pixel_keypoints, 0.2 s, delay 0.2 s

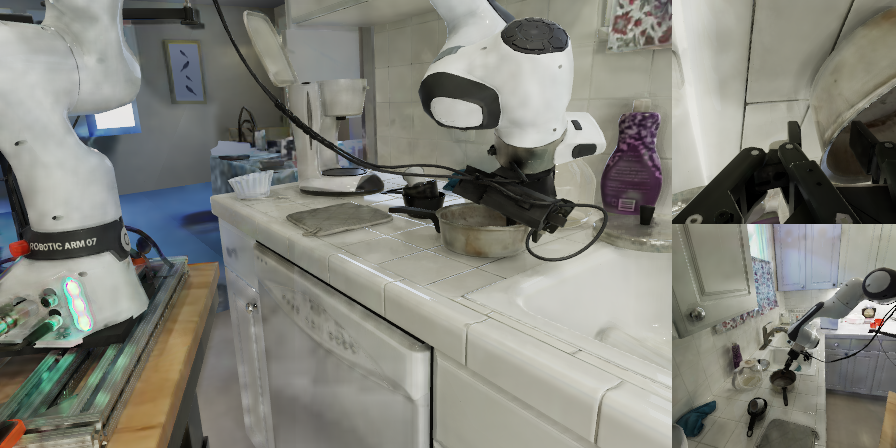R 310 8 746, 27 63 73, -68 -41 61, 42. Camera 274, -5 -96 -28

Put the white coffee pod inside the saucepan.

R691429500705516502673495498
